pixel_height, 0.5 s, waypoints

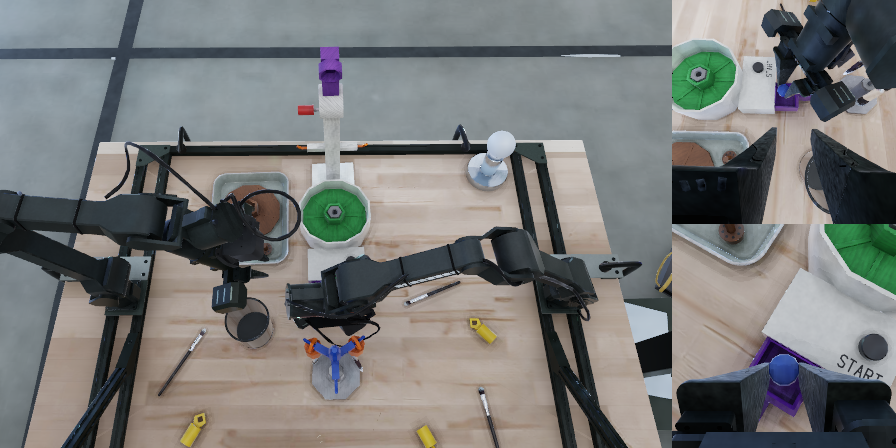R -31 960 302, -24 89 39, 85 -1 53, 23. L -140 817 293, 60 80 2, 2 1 -100, 26. Camera 1020, -1 91 42, 100 1 0

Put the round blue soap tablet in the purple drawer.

R325289041500500499477 L262267203500500500501
